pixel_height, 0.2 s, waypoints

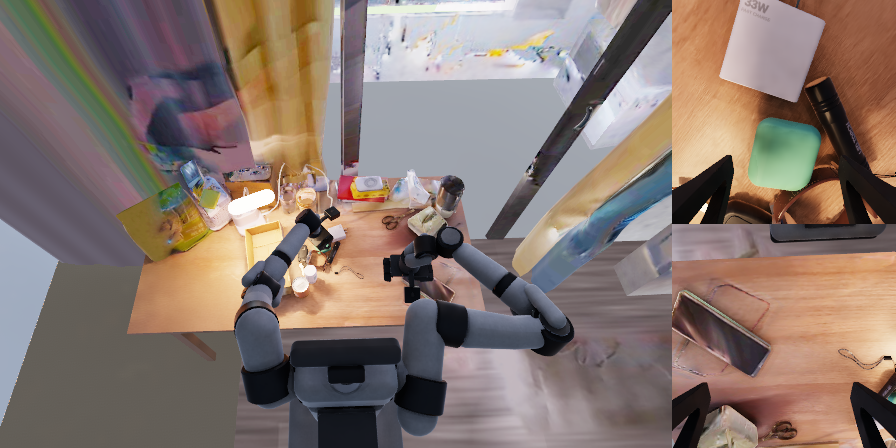R 184 1111 464, 0 100 -2, -100 0 1, 89. L -72 1295 689, 27 96 7, 64 -12 -76, 66. Camera 1344, -2 86 51, 100 2 0

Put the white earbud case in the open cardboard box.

L323242038499501500501
